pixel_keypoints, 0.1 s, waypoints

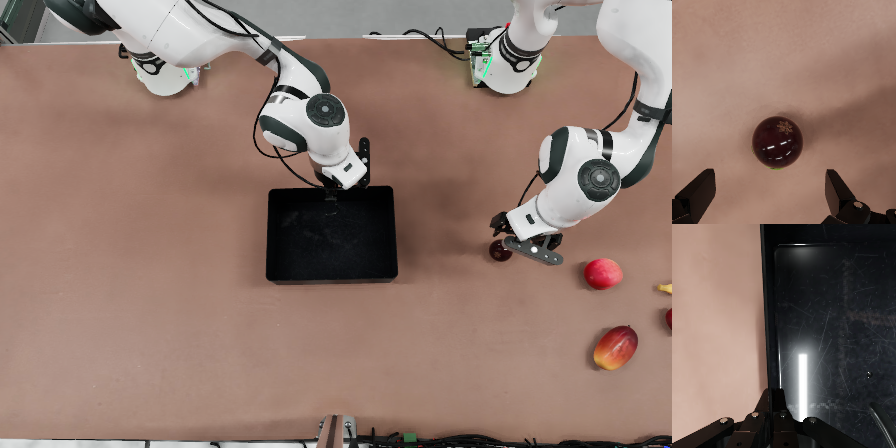R -10 -85 1047, 4 35 94, 0 94 -35, 5. L 440 41 997, 2 32 95, -91 -38 15, 89. Camera 1064, -2 -33 -94

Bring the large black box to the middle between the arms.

R500431523500459518500468520 L697500499654511499697536499
